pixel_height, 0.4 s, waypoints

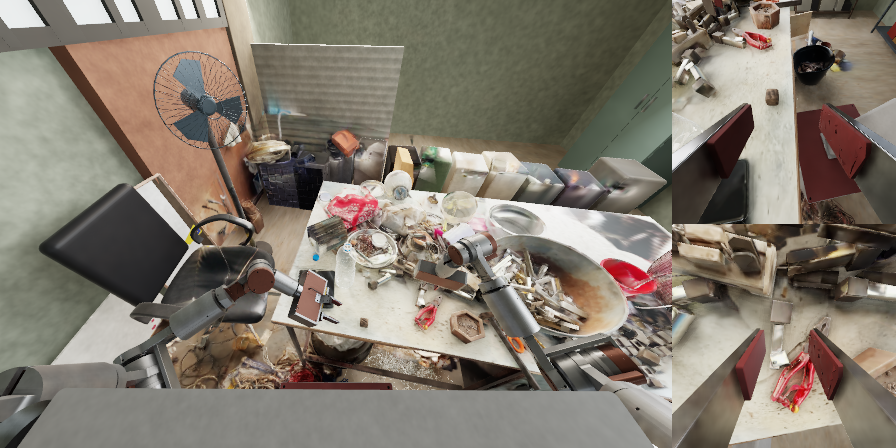R 366 769 438, 10 97 23, 93 -1 -37, 36. L 1 731 314, 75 65 -13, -17 0 -98, 54. Base. Camera 863, 0 70 71, 100 0 0

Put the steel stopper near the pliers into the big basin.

R427285087501505500501 L336312132500500500501
